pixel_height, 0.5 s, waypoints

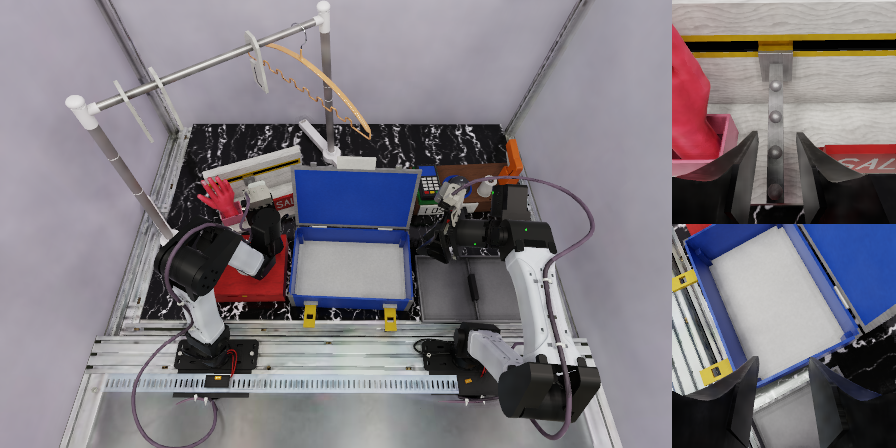R 203 731 377, -80 50 34, 46 15 87, 40. L -222 864 572, -35 11 93, 94 2 35, 30. Camera 947, 0 86 50, 100 0 0

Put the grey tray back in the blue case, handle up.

R450259161479547479501 L256202112499499500501
